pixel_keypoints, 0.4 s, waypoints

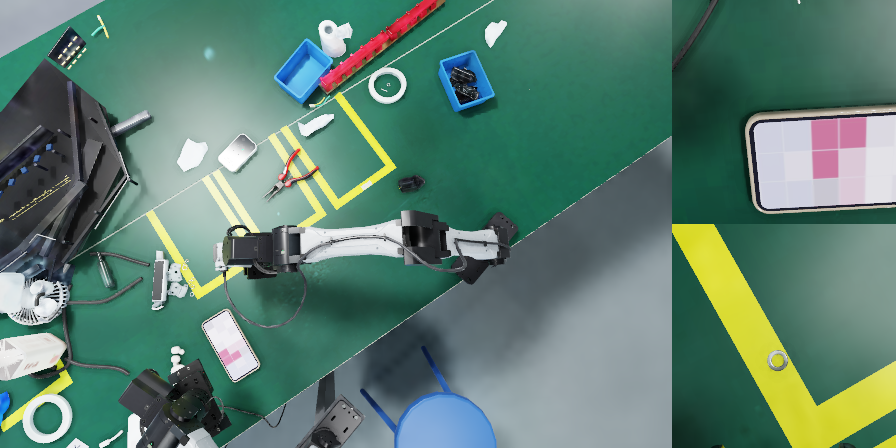R -208 85 941, -49 18 85, -10 -98 15, 34. L -273 357 825, -10 19 98, -49 -86 12, 97. Camera 1025, 1 -15 -99

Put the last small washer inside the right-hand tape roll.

R429548512412568512411539510 L356775500359717500383789501
